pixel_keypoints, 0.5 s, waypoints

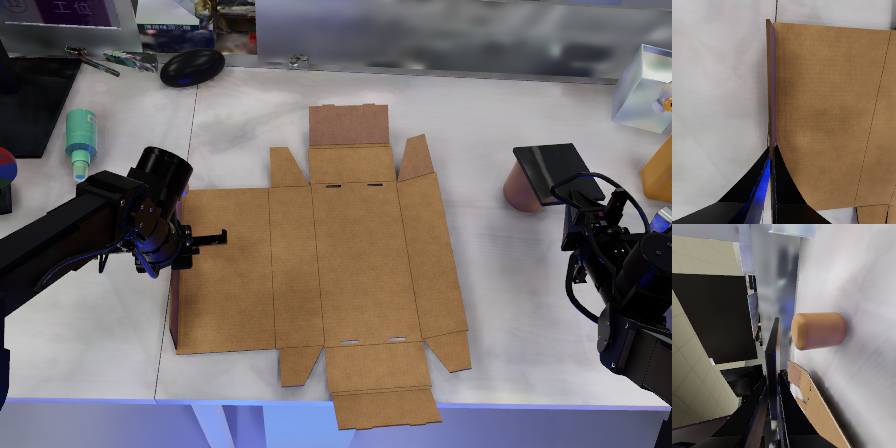R 324 -35 873, -14 -73 66, -4 67 74, 9. L -230 50 907, -1 27 96, 100 -9 3, 2. Camera 857, 7 -51 -86

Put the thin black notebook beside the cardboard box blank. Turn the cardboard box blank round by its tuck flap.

R761564477722458489718475481 L325457528348489526337484527
